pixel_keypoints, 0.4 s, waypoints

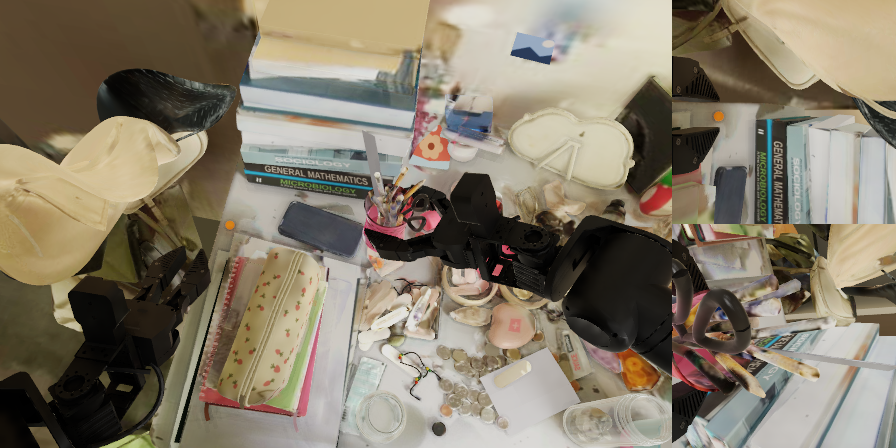R 75 -13 725, -71 -19 68, 56 -74 38, 76. L -221 53 675, 15 -56 81, 99 15 -8, 25. Camera 744, 0 -46 -89

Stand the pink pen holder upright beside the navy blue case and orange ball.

R498478543437478546455443524 L317638500371556500340549500
